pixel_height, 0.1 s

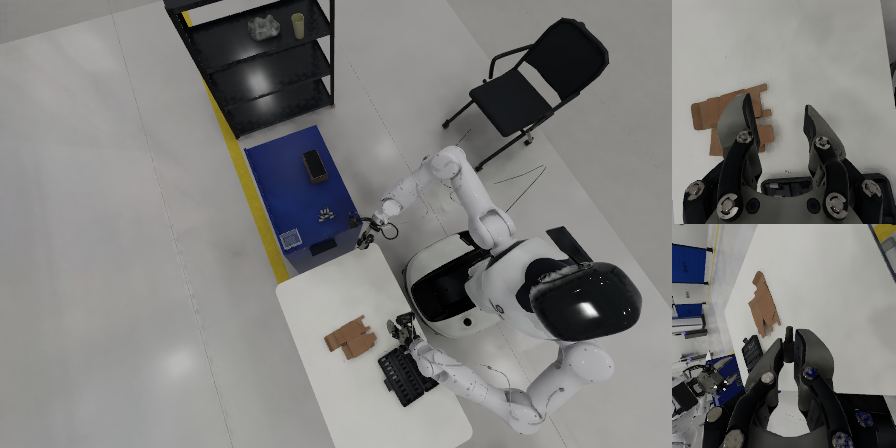R 122 1325 309, -50 56 -66, 6 78 62, 10. L 257 1359 -26, -44 69 58, 90 33 29, 42. Camera 1531, 0 95 30, 100 0 0

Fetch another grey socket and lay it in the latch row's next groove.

R365252202492486508490 L393315182510506506502
